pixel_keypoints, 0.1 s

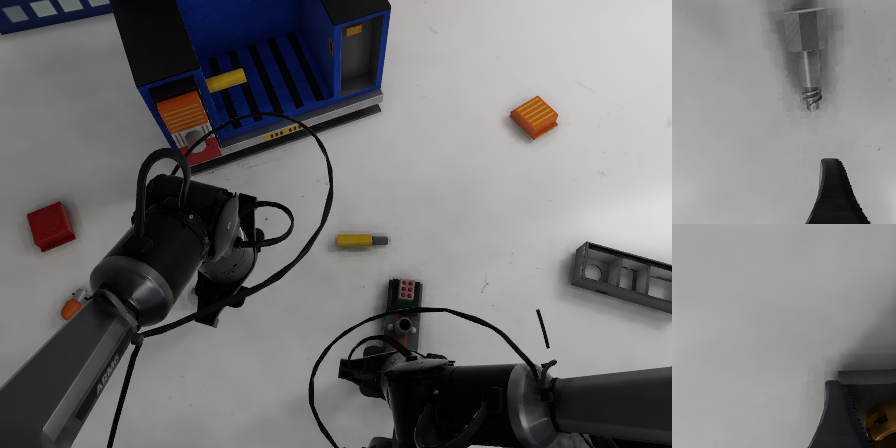R 76 177 646, 1 14 99, -99 -14 4, 44. L -115 58 637, 2 30 95, 27 -92 28, 38. Camera 683, 0 -37 -93

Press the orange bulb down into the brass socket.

R566722505582715500541692507 L345532501383531502377608500
